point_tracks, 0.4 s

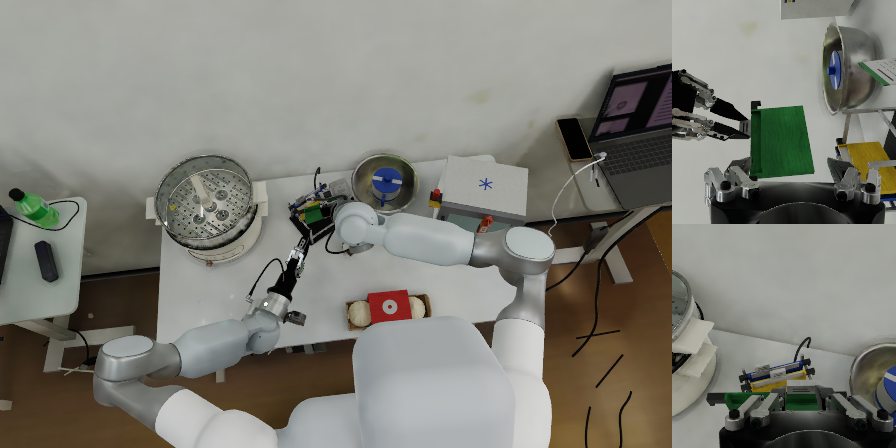R -14 -70 1280, -20 -26 95, 94 -33 11, 30. L -79 39 1303, 39 -83 40, -7 41 91, 81. Camera 1409, -2 -43 -90
0: (339.6, 208.5, 1.167)
1: (322.5, 201.8, 1.278)
2: (339.2, 196.1, 1.283)
10: (290.2, 274.6, 1.254)
11: (308.0, 244.3, 1.349)
12: (308.4, 230.6, 1.257)

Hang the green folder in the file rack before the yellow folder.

0: (350.2, 213.9, 1.192)
1: (333.1, 206.5, 1.301)
2: (339.3, 203.5, 1.305)
10: (266.7, 267.8, 1.229)
11: (287.5, 240.9, 1.330)
12: (302.7, 234.9, 1.244)
